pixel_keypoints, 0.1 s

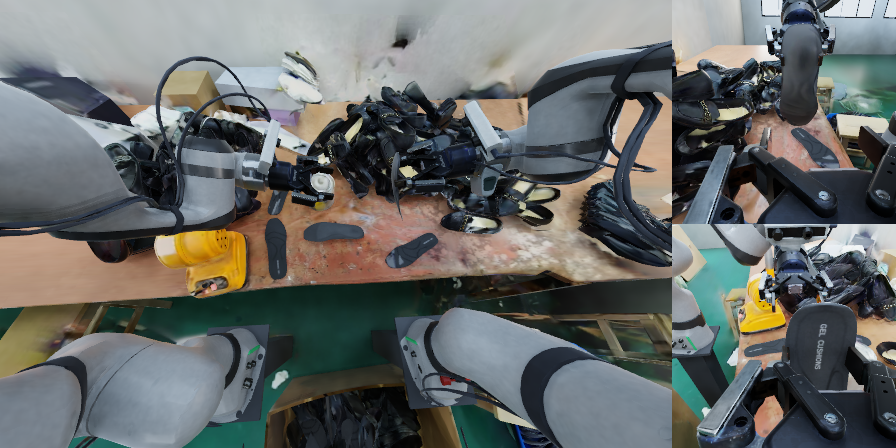R 152 -127 477, -94 13 30, 4 -87 50, 59. L -6 -109 506, 98 10 19, 1 87 -50, 87. Camera 701, 2 -47 -88

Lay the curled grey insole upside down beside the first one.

R592402505543424475540397460 L454427525501454501499406503
